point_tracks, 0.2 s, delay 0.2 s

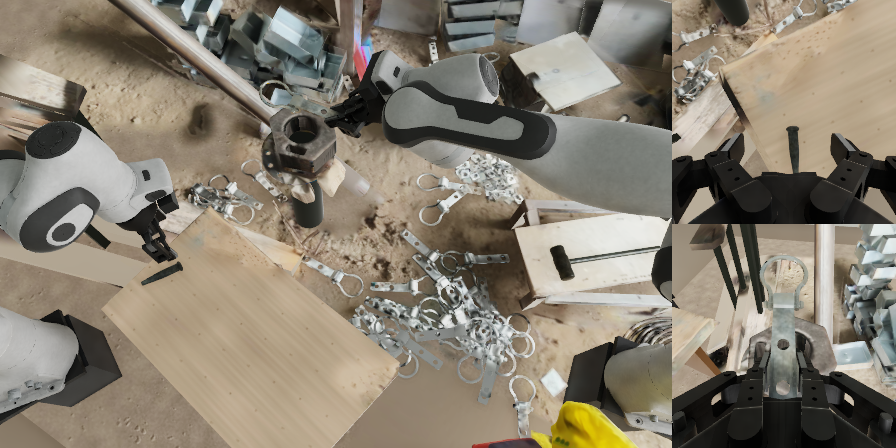R 1 -220 981, -73 4 68, 33 -85 41, 23. L -329 25 932, 14 42 90, 40 81 -44, 83. Camera 1311, -1 -42 -91
0: (383.7, 103.3, 0.900)
1: (332.8, 123.7, 0.972)
2: (339.8, 107.6, 0.990)
10: (133.8, 209.0, 0.825)
11: (172.5, 259.1, 0.910)
12: (159.6, 215.4, 0.955)

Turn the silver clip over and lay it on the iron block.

0: (385.1, 112.0, 0.921)
1: (340.9, 129.7, 1.006)
2: (344.2, 122.3, 1.014)
10: (131.1, 223.4, 0.830)
11: (166.8, 271.8, 0.917)
12: (151.5, 228.0, 0.959)
